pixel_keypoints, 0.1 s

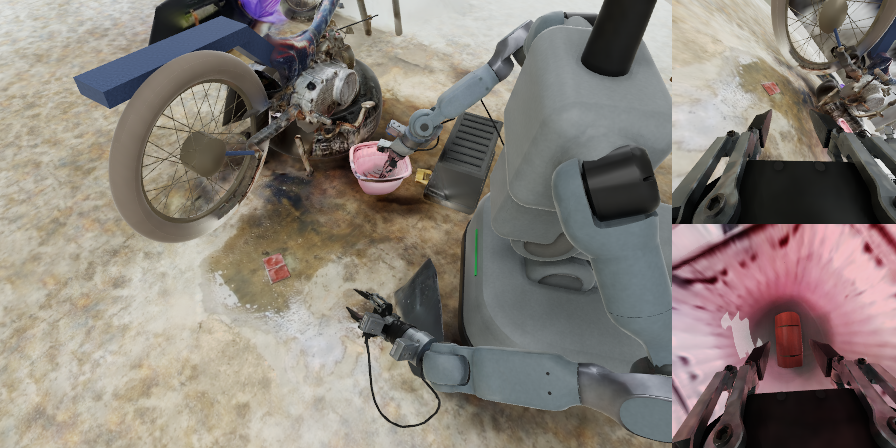R 176 -194 1512, -36 44 82, 34 -76 56, 57. L 45 200 1035, -64 -35 68, 36 -92 -14, 52. Camera 1151, 0 -60 -80

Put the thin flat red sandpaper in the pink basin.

R564388475545428473551405478 L550648500521597501513629499
